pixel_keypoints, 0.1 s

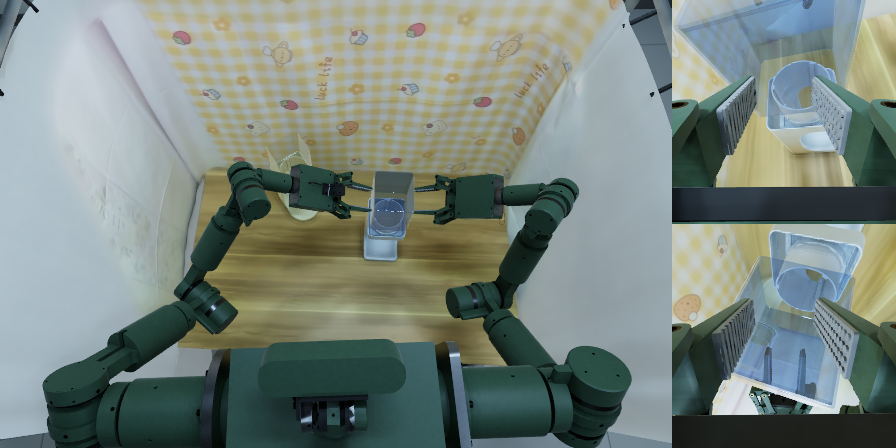R 205 -57 1081, -65 0 76, -5 100 -5, 47. L 74 -62 1088, 77 11 63, -4 99 -11, 45. Camera 1302, 0 -35 -94

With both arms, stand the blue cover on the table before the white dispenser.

R624459489582441490581486489 L492449489530482488531439489
